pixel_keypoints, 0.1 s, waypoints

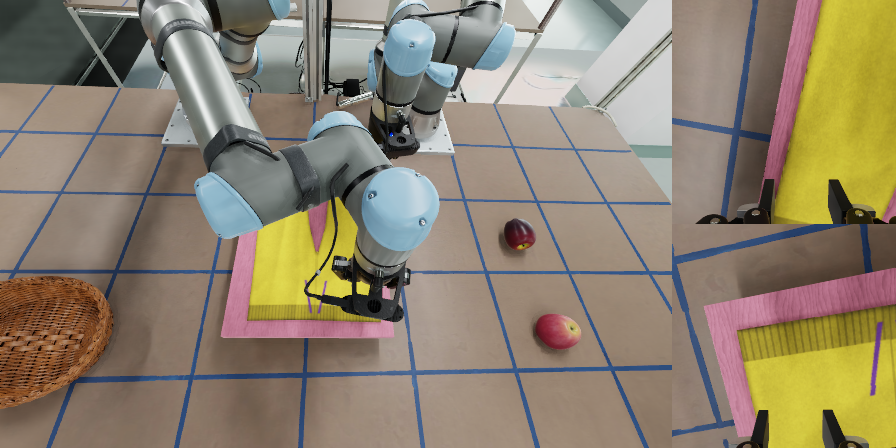R 58 117 560, -4 45 89, -98 -17 4, 38. L 97 -148 716, -7 46 88, -98 15 -15, 38. Camera 706, 6 -50 -87

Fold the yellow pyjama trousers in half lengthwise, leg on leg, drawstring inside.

R562542541560577533536577524 L546341549525396543549397535
